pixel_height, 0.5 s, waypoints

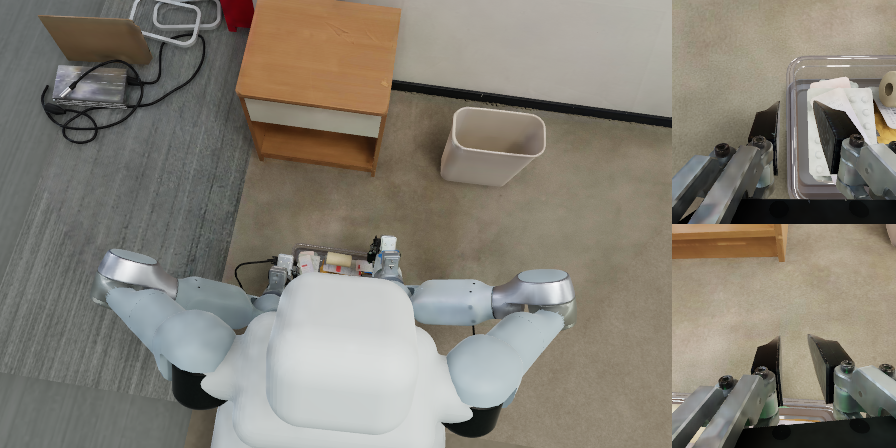R 144 1392 402, -1 68 73, 100 4 -2, 21. L -122 1436 343, 9 76 64, 99 0 -14, 25. Camera 1549, 1 95 31, 100 -1 0

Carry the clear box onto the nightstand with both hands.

R390275111485514497501 L291261113500500500499
